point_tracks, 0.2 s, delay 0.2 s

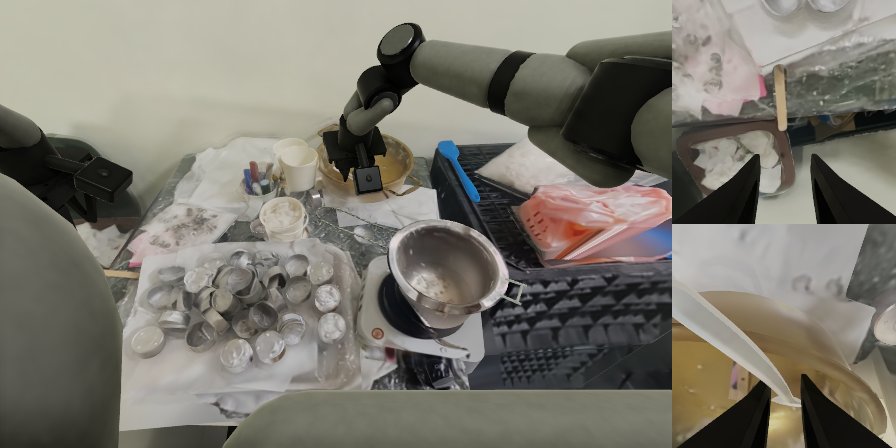R 28 -96 652, -4 52 85, -98 16 -14, 19. L -351 1 454, 0 70 72, -16 71 -69, 32. Base. Camera 450, 0 -70 -72
0: (356.0, 128.5, 0.550)
1: (360.0, 173.9, 0.655)
2: (340.7, 176.6, 0.649)
10: (20.2, 149.8, 0.368)
11: (65.7, 239.1, 0.436)
12: (92.3, 212.0, 0.472)
base: (0.000, 0.000, 0.000)

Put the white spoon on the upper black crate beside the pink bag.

0: (355.9, 128.4, 0.550)
1: (354.8, 174.4, 0.654)
2: (344.9, 175.8, 0.651)
10: (20.2, 149.9, 0.368)
11: (65.7, 239.2, 0.436)
12: (92.4, 212.0, 0.472)
